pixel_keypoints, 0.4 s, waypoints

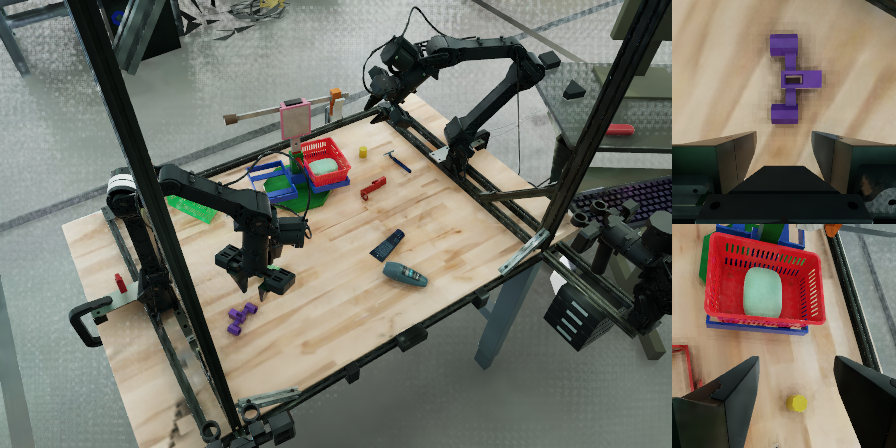R 96 -297 1380, -66 51 56, -35 -86 37, 42. L -192 162 1186, -11 82 57, -87 -35 34, 47. Camera 1036, 0 -67 -74

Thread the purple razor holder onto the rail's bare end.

R567294500540353499530322501 L418559513404608513430627512
